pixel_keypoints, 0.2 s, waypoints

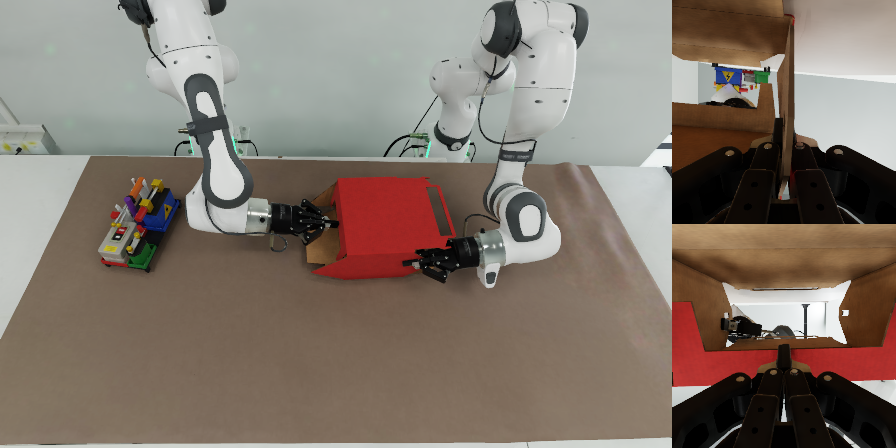R -6 0 992, 94 9 32, -12 -81 57, 0. L 172 91 958, -98 16 8, 10 85 -51, 4. Camera 891, 4 -60 -80

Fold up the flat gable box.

R453492496500502497499495493 L620545502571561505570552501
